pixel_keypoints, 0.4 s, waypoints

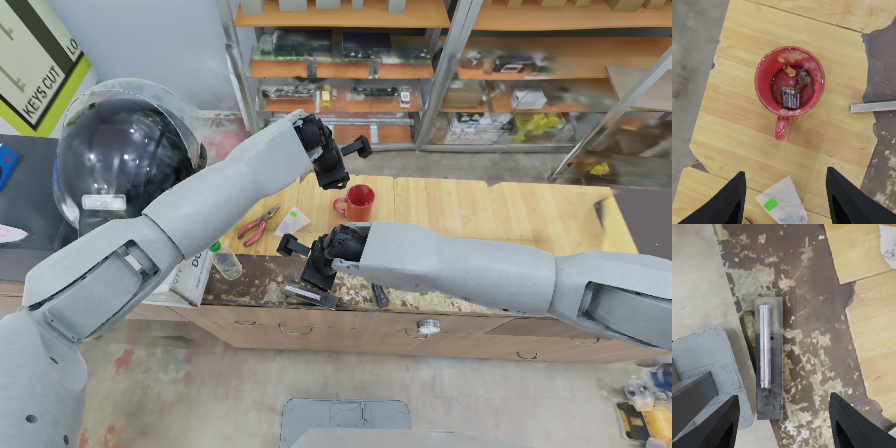R -56 113 787, -37 34 86, 31 -83 46, 54. L 6 -115 836, 31 29 91, 26 89 -37, 49. Base. Head 0 62. Camera 892, 1 -48 -88

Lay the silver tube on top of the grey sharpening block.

done
